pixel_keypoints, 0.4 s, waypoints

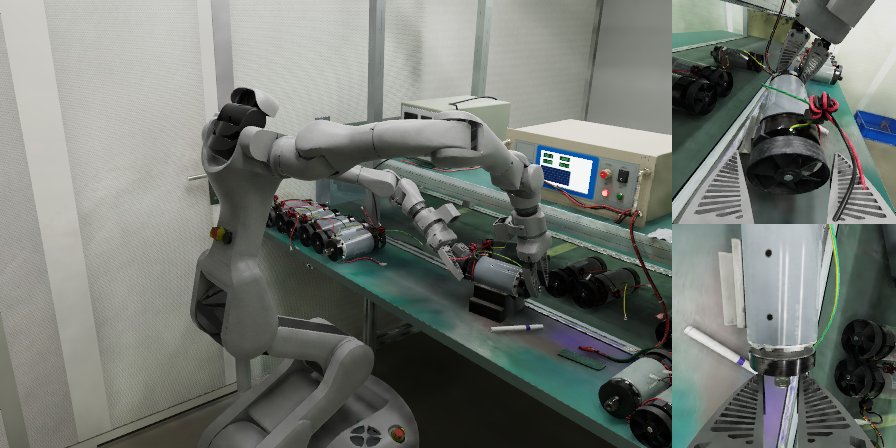R 546 170 1590, 28 85 45, 66 -51 55, 44. L 399 143 1733, 55 72 -43, -69 9 -72, 119. Base. Camera 815, 0 -94 -34

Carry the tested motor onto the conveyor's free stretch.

R695540502698601506705588498 L609530499623580501646569498 B500500500
